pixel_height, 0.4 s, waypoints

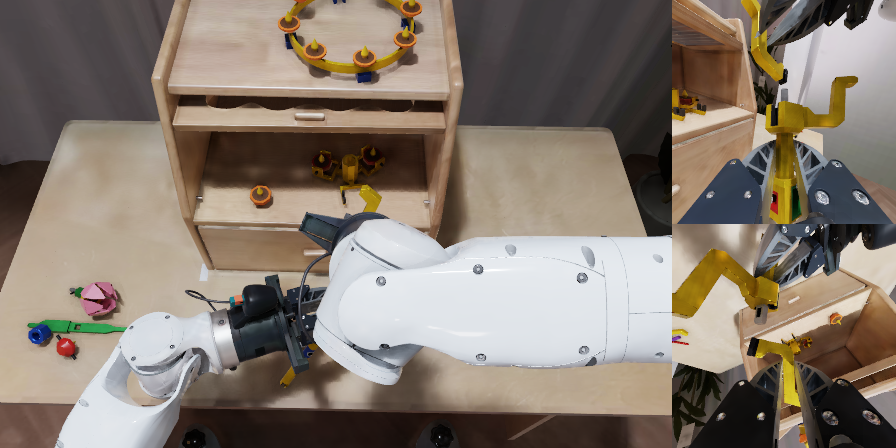R 33 552 332, 1 76 66, -92 -25 31, 13. L 15 670 278, 95 7 31, 32 -20 -92, 18. Camera 861, 0 85 52, 100 0 0

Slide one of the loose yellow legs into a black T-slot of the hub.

R340232304504493492487 L347304191500500500482
